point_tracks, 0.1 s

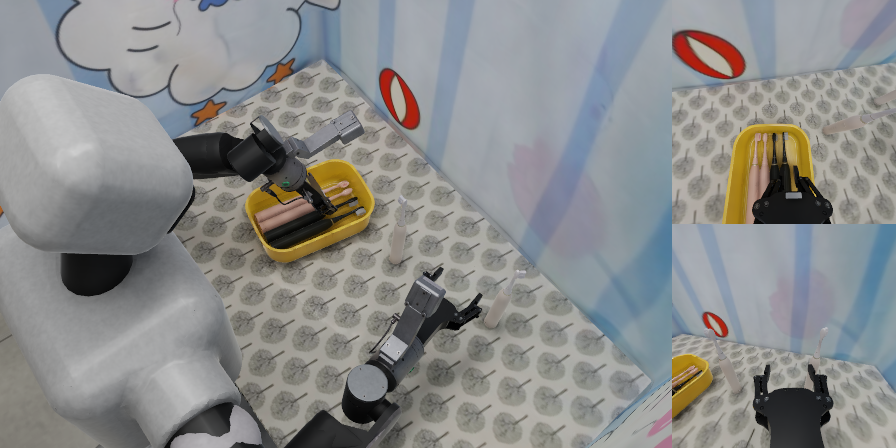R 202 107 1067, 62 -54 57, 77 54 -33, 70. L -15 -38 1235, 43 33 84, 44 74 -52, 17. Camera 1118, 0 -52 -85
0: (416.8, 333.2, 0.999)
1: (434.2, 272.7, 1.082)
2: (478.8, 303.5, 1.052)
10: (298.9, 180.5, 1.134)
11: (332.6, 211.5, 1.225)
12: (324.3, 197.9, 1.244)

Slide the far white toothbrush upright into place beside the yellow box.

0: (401.0, 326.9, 1.019)
1: (415.3, 267.0, 1.104)
2: (460.3, 295.4, 1.076)
10: (298.9, 180.5, 1.134)
11: (332.5, 211.4, 1.225)
12: (324.5, 198.0, 1.244)
